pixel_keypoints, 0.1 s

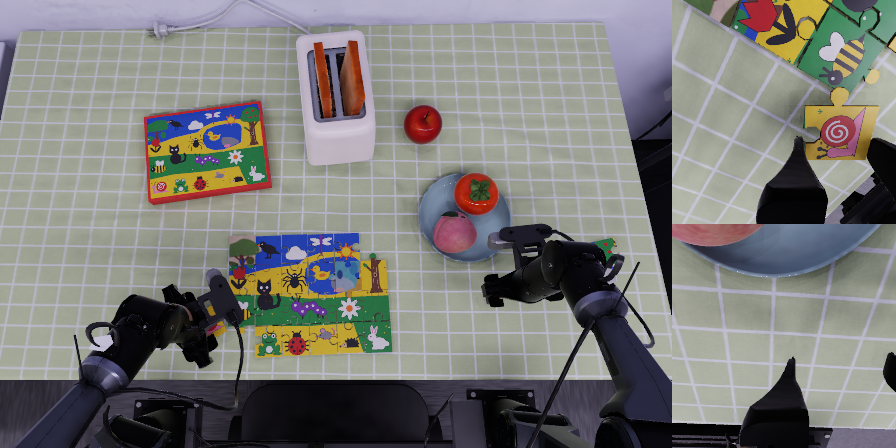R 319 126 798, 1 35 94, 99 -10 3, 74. L -242 185 787, 0 28 96, 51 83 -24, 55. Camera 848, 0 -25 -97

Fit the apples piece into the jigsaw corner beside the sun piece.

R748565509689596507742591503 L372672495392701498389643496
